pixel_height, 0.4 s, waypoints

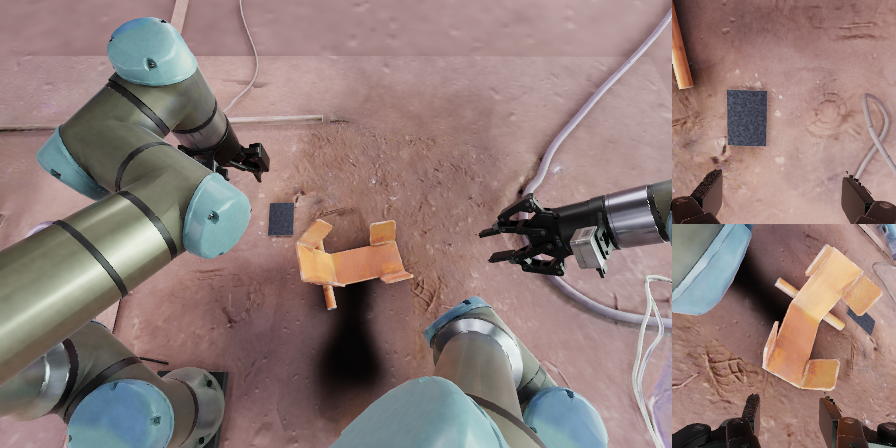R 270 542 199, -62 78 10, -48 -47 74, 44. L -199 543 342, 0 99 13, -100 0 -3, 83. Camera 746, -1 91 41, 100 1 0

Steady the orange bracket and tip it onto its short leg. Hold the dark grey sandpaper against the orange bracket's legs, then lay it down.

R426275075477521535494 L279207049485500500500
